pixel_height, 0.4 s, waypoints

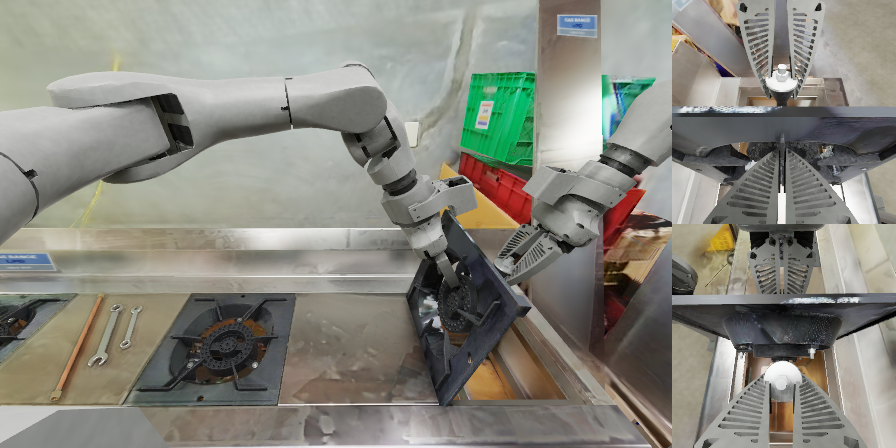R 333 358 416, -46 89 -1, 0 1 100, 30. L 233 373 414, 52 85 0, 0 0 -100, 5. Base. Camera 553, 0 51 86, 100 0 0

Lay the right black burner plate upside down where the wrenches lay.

R499270204500500499470 L447278184500500493495 B500500500
